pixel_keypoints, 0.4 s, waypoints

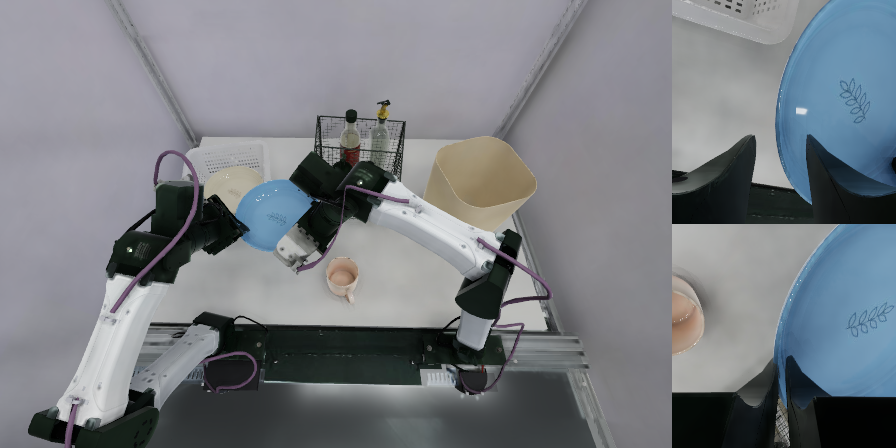R -61 22 684, -51 46 72, -73 -68 -8, 3. L -224 17 679, 9 -23 97, 81 -55 -21, 36. Camera 837, -1 -51 -86

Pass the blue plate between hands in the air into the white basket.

R500475501476518501471511501 L378529525413497521393518522
